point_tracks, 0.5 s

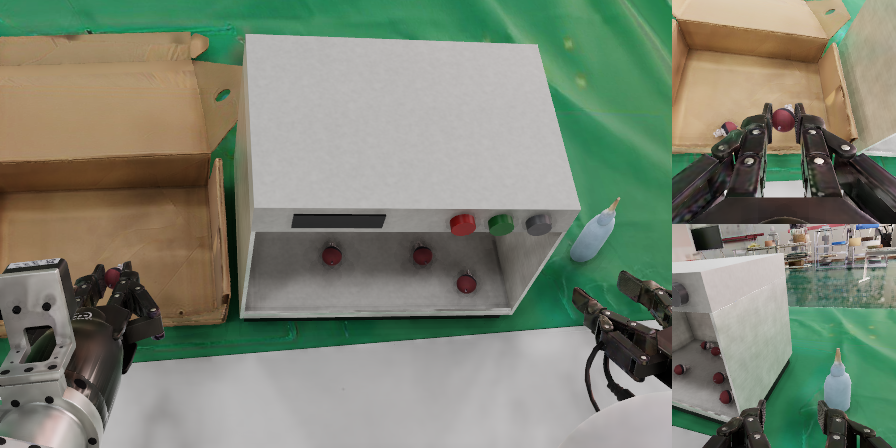R 272 70 959, -50 -45 74, 87 -25 43, 55. L -200 51 853, -3 -37 93, 99 -11 -1, 18. Camera 886, 14 -54 -83
0: (697.8, 360.1, 0.870)
1: (577.2, 304.1, 0.943)
2: (632.2, 283.4, 0.975)
10: (85.0, 345.6, 0.741)
11: (135.0, 278.1, 0.853)
12: (92.7, 282.7, 0.853)

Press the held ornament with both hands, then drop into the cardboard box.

0: (711.7, 344.9, 0.891)
1: (596.8, 285.6, 0.971)
2: (666.4, 268.5, 1.000)
10: (83.9, 318.3, 0.779)
11: (116.2, 257.9, 0.891)
12: (89.6, 261.9, 0.890)
